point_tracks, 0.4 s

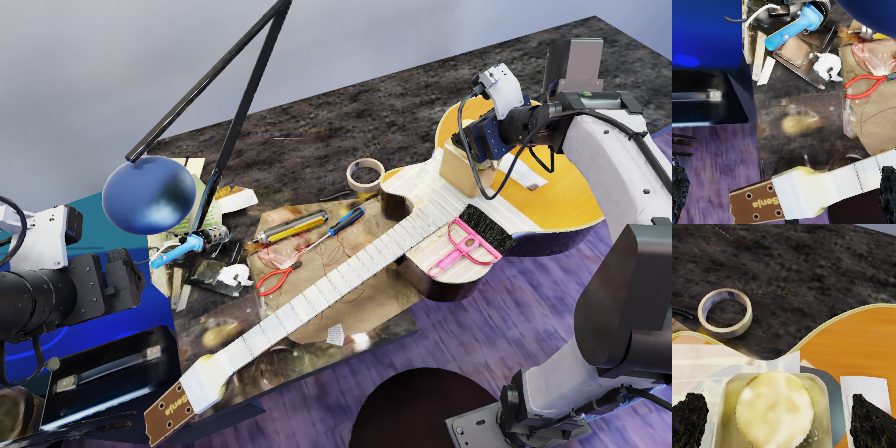R 241 -167 661, -39 -18 91, 79 -56 23, 71. L -294 84 465, -3 10 99, 95 -29 5, 94. Camera 717, -10 -55 -83
0: (529.3, 126.1, 0.552)
1: (453.1, 143.5, 0.651)
2: (489.4, 117.7, 0.671)
10: (23.8, 301.3, 0.346)
11: (146.2, 277.7, 0.468)
12: (56.2, 305.2, 0.462)

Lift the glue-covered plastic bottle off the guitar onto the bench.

0: (528.8, 126.1, 0.555)
1: (453.0, 143.4, 0.653)
2: (489.3, 118.0, 0.674)
